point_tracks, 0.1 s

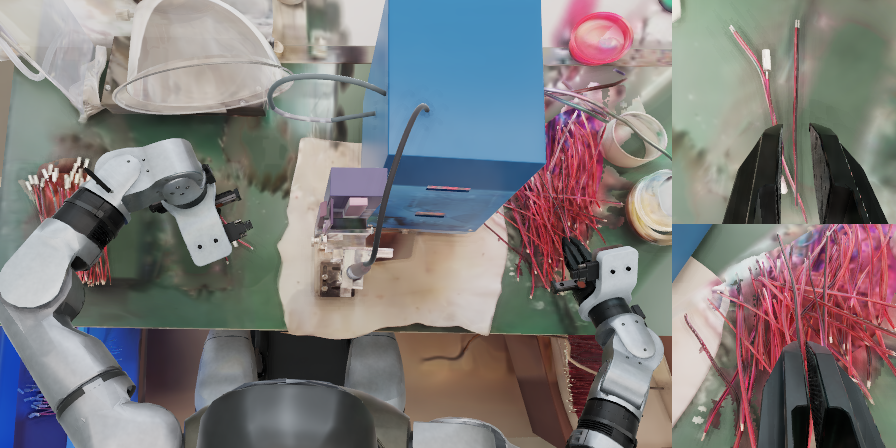R 326 28 824, -20 -75 63, 98 -18 9, 2. L -176 -3 808, 2 32 95, -92 38 -11, 13. Camera 855, 6 -12 -99
0: (610.1, 316.9, 0.749)
1: (560.8, 245.2, 0.823)
2: (575.8, 242.4, 0.825)
10: (184.2, 189.4, 0.694)
11: (196.2, 226.8, 0.806)
12: (219.1, 217.5, 0.810)

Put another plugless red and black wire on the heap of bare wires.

0: (611.4, 316.6, 0.748)
1: (563.0, 244.6, 0.822)
2: (576.5, 242.1, 0.824)
10: (184.1, 189.3, 0.694)
11: (195.9, 226.9, 0.806)
12: (219.1, 217.3, 0.810)
